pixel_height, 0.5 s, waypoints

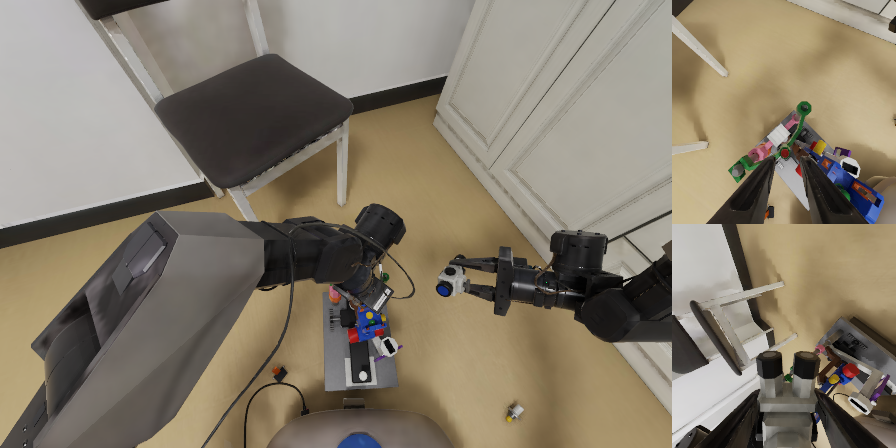R 235 478 168, -84 43 33, 17 79 -59, 46. L 48 498 150, 16 97 17, 77 -2 -64, 24. Camera 823, 0 86 51, 100 0 0

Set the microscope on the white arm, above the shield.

R425264381500507506482 L363282367497483484513
